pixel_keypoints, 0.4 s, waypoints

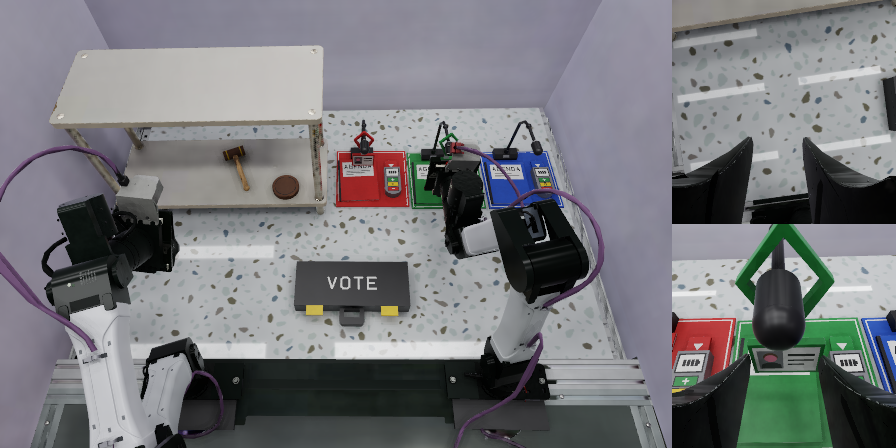R 258 -137 1062, 3 -80 60, 100 2 -3, 54. L -310 39 815, 11 -31 95, 99 10 -8, 43. Camera 964, -2 -49 -87

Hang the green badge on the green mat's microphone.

R612467519599405509613406511 L294573499348535499312528499
